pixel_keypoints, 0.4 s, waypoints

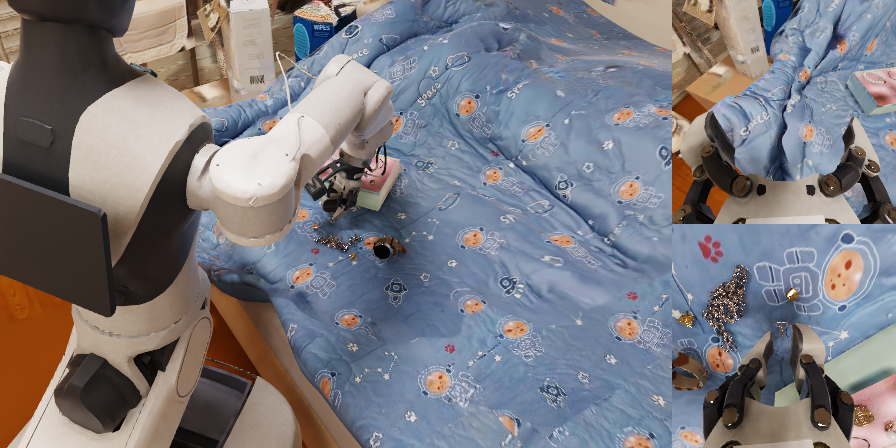R -3 -24 1524, -30 80 51, -48 -59 65, 19. L -376 -265 1516, 52 -37 77, 85 33 -41, 126. Camera 1041, 0 -74 -67

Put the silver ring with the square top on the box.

R515425504501492507497485499
